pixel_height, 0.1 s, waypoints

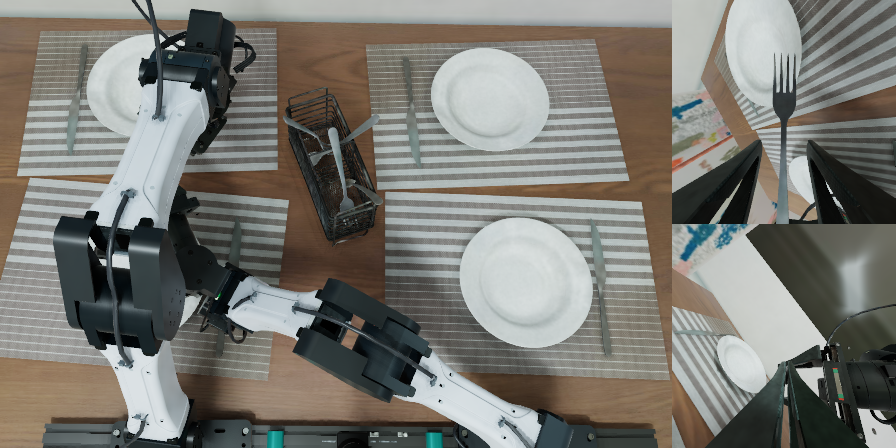R -256 732 345, -42 -26 87, 60 -80 5, 2. L -229 756 424, -46 85 26, 73 53 -43, 46. Camera 907, 2 94 34, 100 -2 0

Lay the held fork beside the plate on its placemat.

R140166175500500500498 L171125150500500500454
